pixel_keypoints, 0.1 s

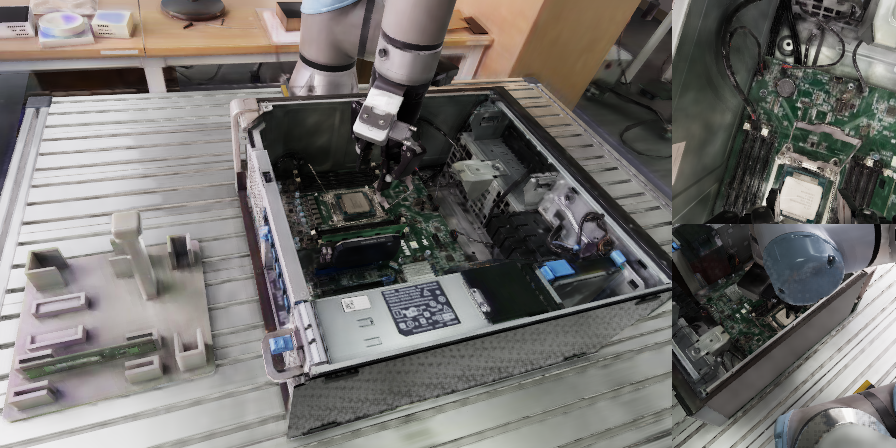R 58 -77 647, -15 68 72, 56 66 -50, 50. Camera 512, 13 -67 -73

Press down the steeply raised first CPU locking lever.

R570306488533401474567424507
